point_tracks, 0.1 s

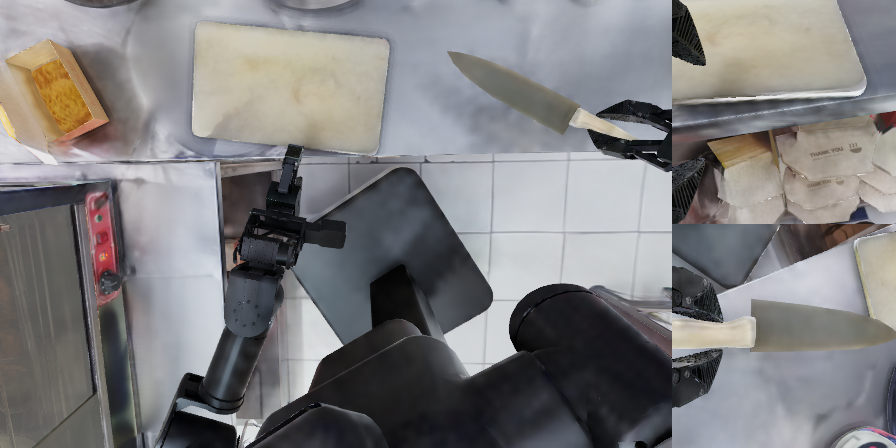R 451 -172 685, -44 -39 81, 45 -87 -18, 26. L -75 -138 846, 17 -73 66, -10 66 75, 82. Camera 868, -6 17 -98
0: (677.3, 139.8, 0.589)
1: (590.7, 136.5, 0.689)
2: (605.9, 112.0, 0.681)
10: (286.4, 197.8, 0.766)
11: (299.7, 177.1, 0.884)
12: (301.4, 139.5, 0.807)

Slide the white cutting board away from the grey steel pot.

0: (676.7, 139.6, 0.588)
1: (594.3, 129.7, 0.686)
2: (600.8, 118.9, 0.682)
10: (289.0, 193.8, 0.768)
11: (301.8, 173.5, 0.886)
12: (303.8, 136.0, 0.810)
